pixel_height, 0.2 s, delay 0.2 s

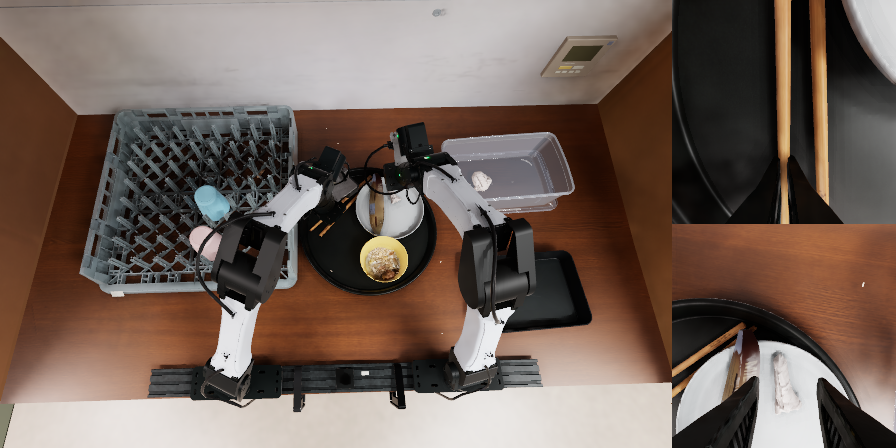R 163 832 455, -10 90 43, 98 1 19, 42. L -16 900 381, 14 98 12, 71 -1 -71, 6. Camera 919, 0 93 36, 100 0 0

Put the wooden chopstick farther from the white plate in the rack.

R395179070497502499501 L328214015499500500494
